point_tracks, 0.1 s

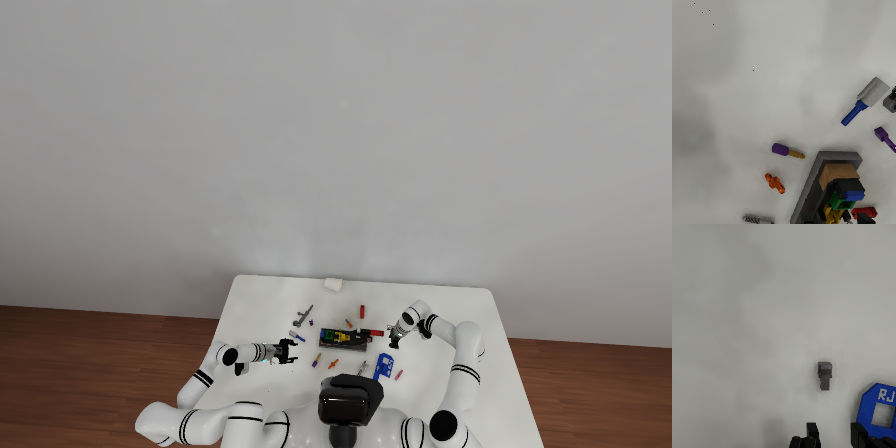R 247 520 1214, -10 63 77, -14 76 -64, 30. L -167 509 1088, 63 34 70, -8 -86 50, 43. Camera 1338, 0 -66 -75
0: (398.9, 332.0, 1.121)
1: (391.3, 334.9, 1.230)
2: (391.3, 346.6, 1.198)
10: (270.3, 350.9, 1.004)
11: (294.1, 342.8, 1.104)
12: (294.2, 360.2, 1.072)

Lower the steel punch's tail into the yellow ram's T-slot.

0: (399.0, 333.2, 1.127)
1: (391.7, 335.9, 1.236)
2: (391.6, 347.8, 1.203)
10: (270.3, 350.9, 1.004)
11: (294.1, 342.8, 1.104)
12: (294.2, 360.3, 1.072)
